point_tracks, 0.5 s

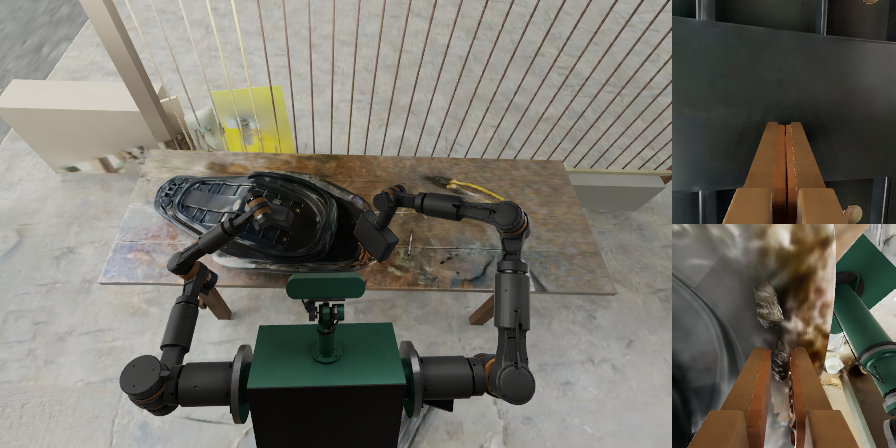R 91 113 1201, -30 72 63, 57 66 -49, 7. L -209 -14 1285, 7 22 97, 96 24 -13, 0. Camera 1196, 2 -53 -85
0: (376.8, 232.7, 1.125)
1: (361.0, 255.2, 1.207)
2: (366.0, 261.0, 1.194)
10: (268.4, 211.5, 1.168)
11: (279.7, 220.7, 1.284)
12: (274.4, 219.3, 1.286)

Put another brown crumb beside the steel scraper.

0: (379.5, 228.3, 1.110)
1: (364.1, 252.2, 1.190)
2: (367.8, 256.5, 1.181)
10: (268.4, 211.5, 1.168)
11: (279.7, 220.7, 1.284)
12: (274.4, 219.4, 1.286)
